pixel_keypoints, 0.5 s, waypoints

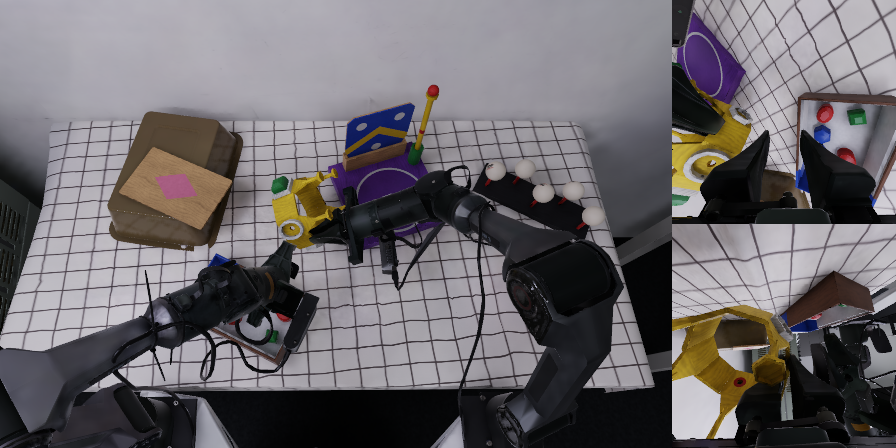R -31 22 772, -88 29 39, 7 87 -49, 5. L -88 101 759, 20 6 98, -42 91 3, 37. Camera 850, 1 -41 -91

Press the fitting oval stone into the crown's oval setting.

R555488504492499507491512506 L431605500436627495454593506
